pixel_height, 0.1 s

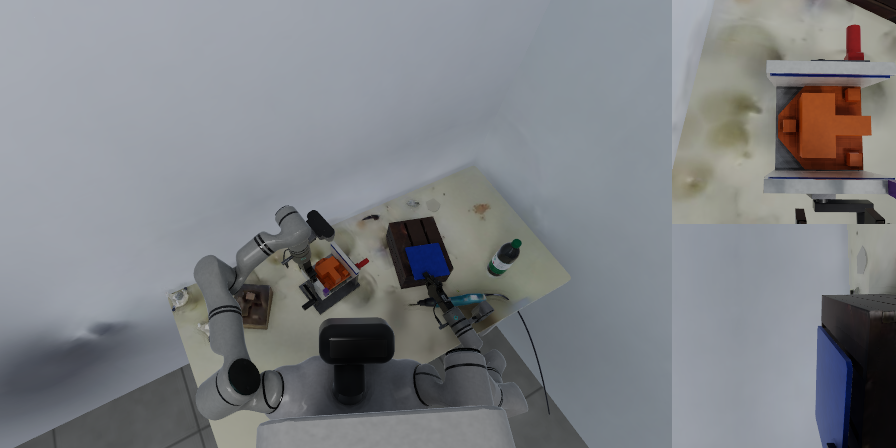R 320 1159 550, -46 -2 89, -1 100 1, 4. L -71 1075 519, 7 99 8, 62 2 -79, 54. Camera 1287, 1 84 54, 100 -2 0

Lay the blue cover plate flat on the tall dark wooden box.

R426277118499501499496 L307272212500500500501
